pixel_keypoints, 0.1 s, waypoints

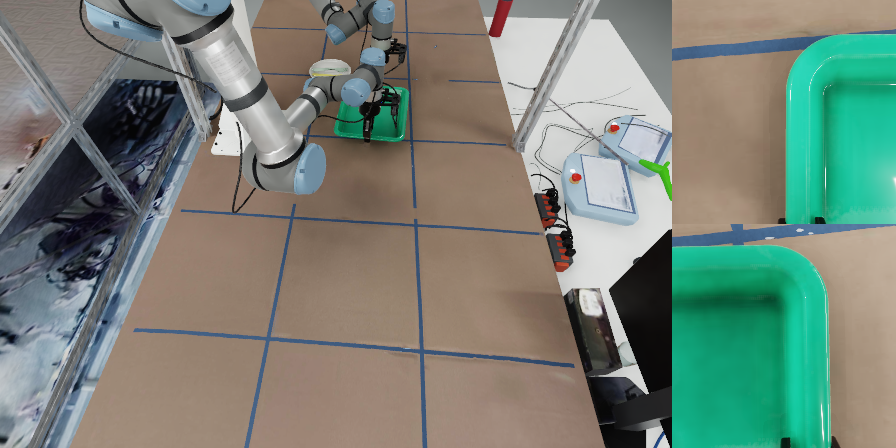R 117 -319 1388, 2 59 81, -17 79 -58, 26. L 171 -567 1561, 2 58 81, -17 80 -57, 22. Camera 982, -2 -59 -81

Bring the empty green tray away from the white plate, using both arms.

R532335492530372487530378498 L541258493539301498539296490
